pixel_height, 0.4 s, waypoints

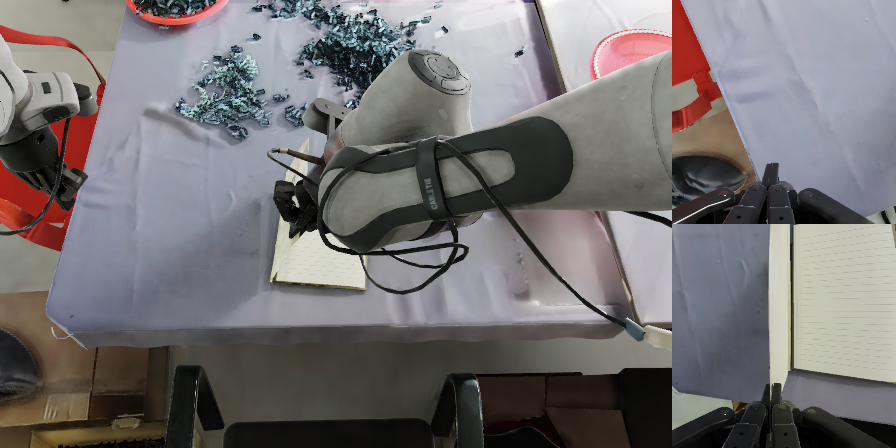R -42 732 478, -43 90 6, 90 43 -7, 4. L -391 763 544, 6 100 0, 93 -6 -36, 1. Camera 871, 2 83 55, 100 -2 0

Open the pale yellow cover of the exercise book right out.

R305237140497489499497 L044207120498501500499
